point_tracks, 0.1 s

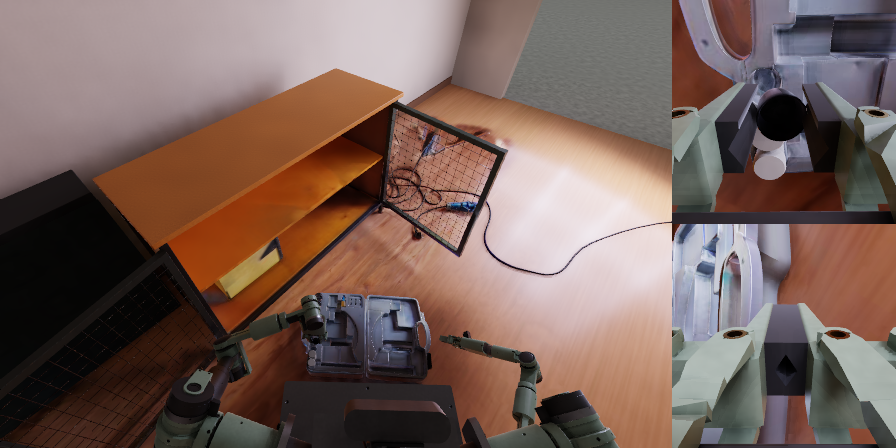R 476 508 1370, -63 7 77, 68 52 52, 0. L -86 488 1311, 2 67 74, 100 4 -7, 26. Camera 1455, -1 -67 -74
0: (470.4, 345.5, 1.278)
1: (442.9, 338.5, 1.365)
2: (445.2, 339.9, 1.376)
10: (313.5, 327.6, 1.222)
11: (321.1, 340.1, 1.309)
12: (310.3, 339.4, 1.312)

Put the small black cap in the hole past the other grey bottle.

0: (470.4, 345.6, 1.278)
1: (442.9, 338.5, 1.365)
2: (445.2, 340.0, 1.375)
10: (309.9, 327.6, 1.223)
11: (315.8, 340.0, 1.311)
12: (308.2, 339.6, 1.313)
